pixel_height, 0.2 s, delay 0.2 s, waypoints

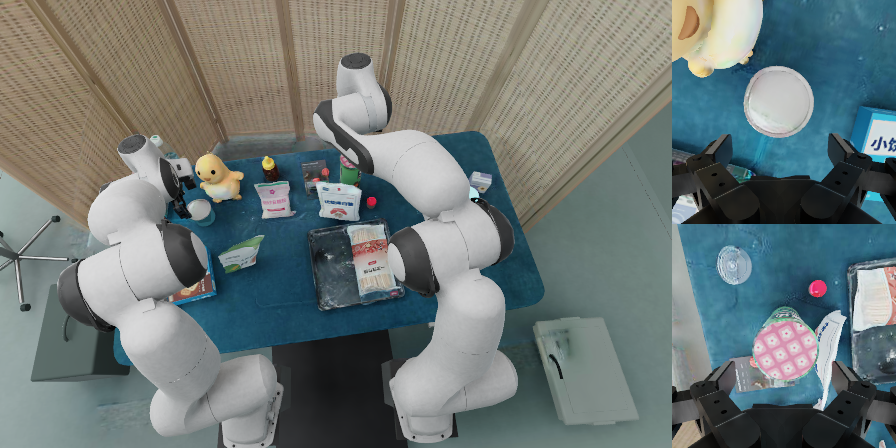R 40 914 660, 0 100 -1, 3 -1 -100, 85. L -505 1042 531, 0 100 0, 41 0 -91, 85. Camera 1170, -1 91 40, 100 1 0

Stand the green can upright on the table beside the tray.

R351153234500500500501 L185205128500500500501
